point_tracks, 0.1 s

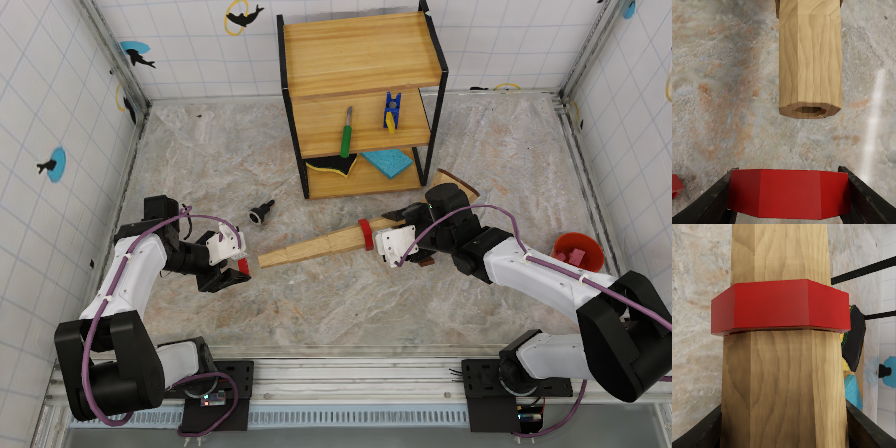R 109 9 943, -61 -10 79, -20 -94 -27, 54. L -189 86 933, 66 20 73, 29 83 -48, 52. Camera 951, -4 -49 -87
0: (435.3, 235.5, 0.848)
1: (392.6, 245.1, 0.953)
2: (386.6, 211.2, 0.933)
10: (189.2, 258.1, 0.845)
11: (245.6, 282.4, 0.915)
12: (238.9, 251.2, 0.950)

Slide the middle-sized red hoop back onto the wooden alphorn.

0: (435.3, 235.5, 0.848)
1: (392.0, 242.2, 0.951)
2: (387.1, 214.2, 0.934)
10: (188.6, 257.2, 0.834)
11: (247.2, 280.3, 0.900)
12: (242.0, 251.2, 0.932)
